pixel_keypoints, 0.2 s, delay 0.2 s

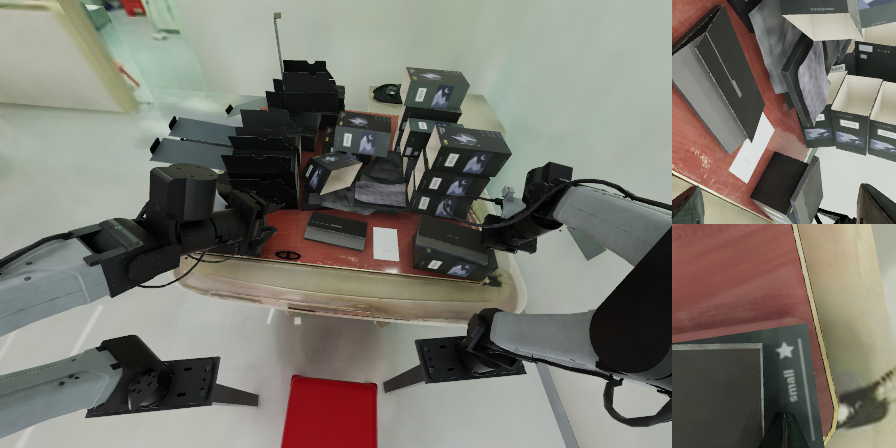R 382 49 602, 7 34 94, 95 26 -17, 0. L -127 -15 494, 54 -18 82, 35 -84 -41, 61. Camera 567, 4 -62 -79

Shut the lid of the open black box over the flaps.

R675506500641528501649531501 L412532549468488525458531527
